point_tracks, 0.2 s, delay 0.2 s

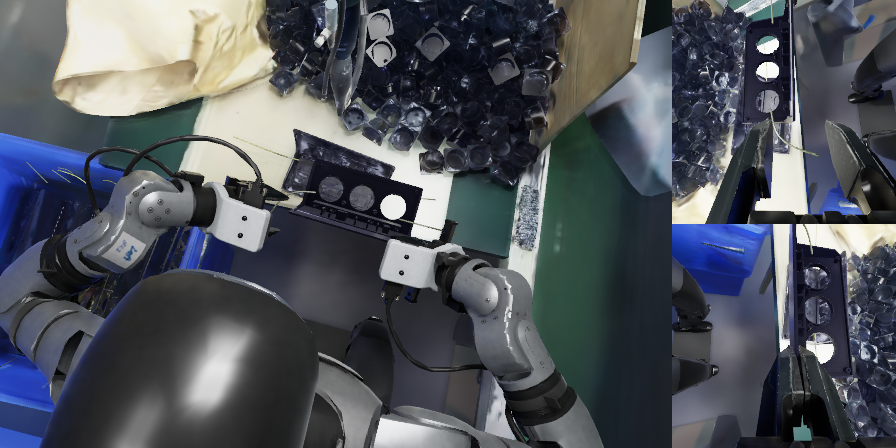R 85 25 610, -53 -31 79, 26 -95 -19, 2. L -81 -14 586, 71 6 70, -27 94 19, 41. Camera 757, -1 -23 -97
0: (459.5, 276.1, 0.515)
1: (393.4, 249.3, 0.612)
2: (398.0, 234.5, 0.608)
10: (193.8, 205.7, 0.502)
11: (271.5, 234.6, 0.592)
12: (282.4, 192.1, 0.580)

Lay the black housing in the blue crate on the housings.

0: (459.5, 275.0, 0.515)
1: (393.6, 247.1, 0.612)
2: (397.7, 233.8, 0.608)
10: (194.3, 205.2, 0.502)
11: (272.0, 233.9, 0.592)
12: (282.8, 192.2, 0.580)
